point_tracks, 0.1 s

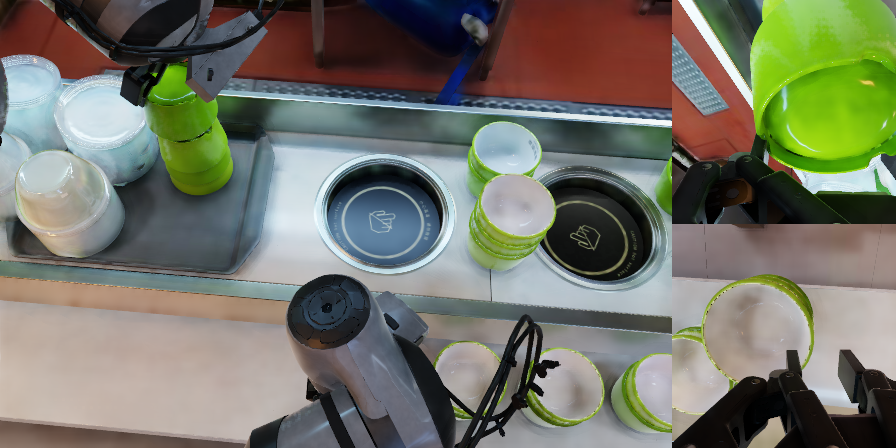R 44 237 750, 14 49 86, -99 3 15, 36. L -266 -211 846, -38 25 89, -46 78 -42, 84. Camera 961, 0 -48 -88
0: (359.2, 381.1, 0.647)
1: (390.4, 404.9, 0.746)
2: (348.3, 404.0, 0.755)
10: (166.0, 37.4, 0.740)
11: (135.0, 105.7, 0.824)
12: (176.9, 58.6, 0.868)

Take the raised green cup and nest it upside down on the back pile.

0: (360.3, 390.8, 0.674)
1: (389.6, 412.3, 0.773)
2: (349.1, 411.2, 0.781)
10: (169.8, 48.5, 0.757)
11: (147.2, 105.3, 0.850)
12: (172.6, 76.3, 0.877)
